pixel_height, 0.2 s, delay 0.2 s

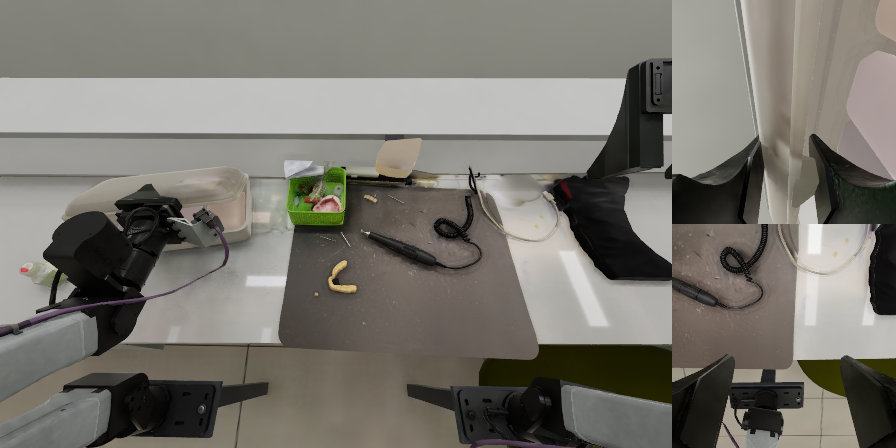R 357 248 215, 2 88 48, 100 -1 -2, 87. L -352 420 298, -1 24 97, 4 97 -23, 35. Camera 558, -1 87 49, 100 1 0

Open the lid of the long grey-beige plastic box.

R638167311 L158207124494507503488
